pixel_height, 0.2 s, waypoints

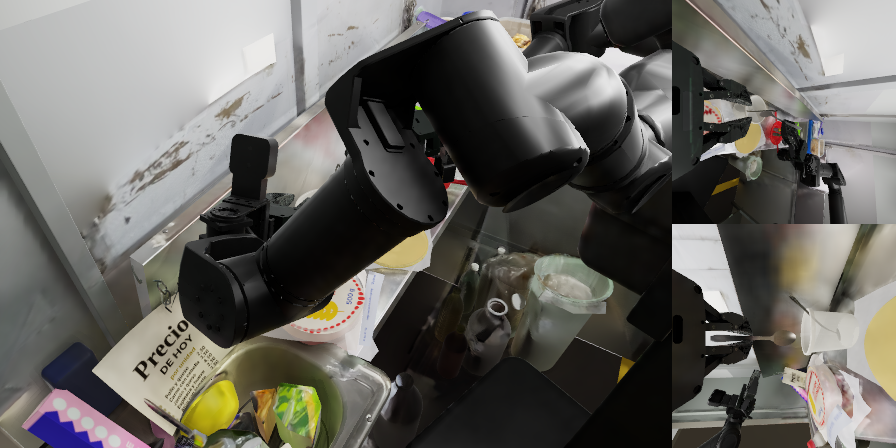R 30 497 724, -96 14 -24, 24 0 -97, 10. L -58 488 571, 26 43 87, 96 0 -29, 24. Camera 740, 0 68 73, 100 0 0

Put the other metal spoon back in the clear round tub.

R350154239500500500490 L299202253500500500501
